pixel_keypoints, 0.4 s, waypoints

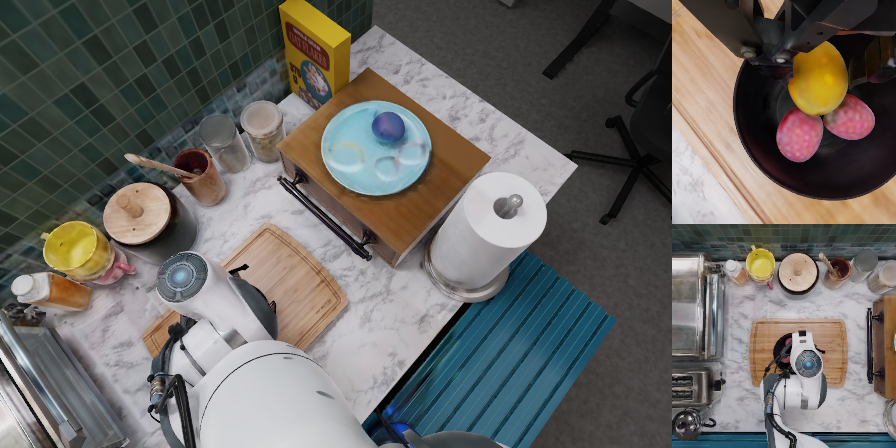R -197 206 855, 0 36 93, 10 93 -36, 56. Camera 943, 0 -35 -93

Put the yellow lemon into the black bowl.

R400627492413627485414652502
